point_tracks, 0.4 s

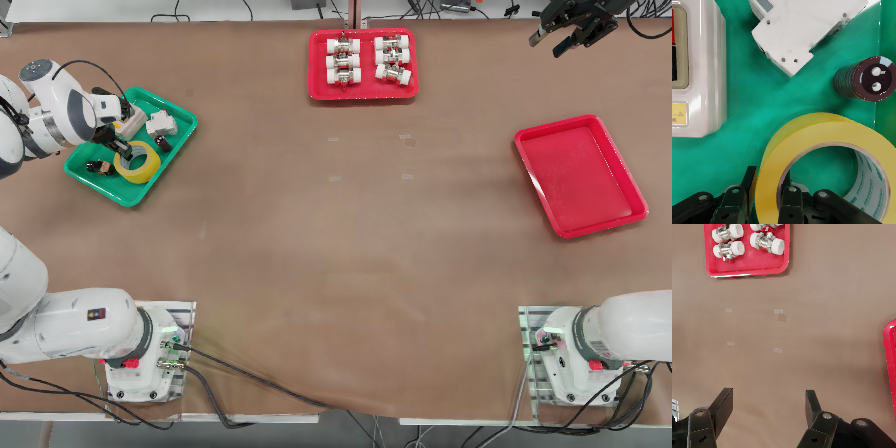R 408 -343 774, -42 34 84, 91 13 40, 60. L -608 -200 1148, 2 33 94, 88 44 -18, 19. Camera 1047, -2 -32 -95
0: (608.3, -3.9, 0.674)
1: (532.0, 40.4, 0.758)
2: (560.7, 53.3, 0.790)
10: (100.4, 131.5, 1.035)
11: (129.8, 157.3, 1.145)
12: (119.1, 151.8, 1.152)

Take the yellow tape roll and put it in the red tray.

0: (597.5, 2.4, 0.680)
1: (522.3, 45.0, 0.762)
2: (550.7, 58.2, 0.796)
10: (96.2, 128.2, 1.020)
11: (123.7, 153.3, 1.131)
12: (118.1, 150.4, 1.134)
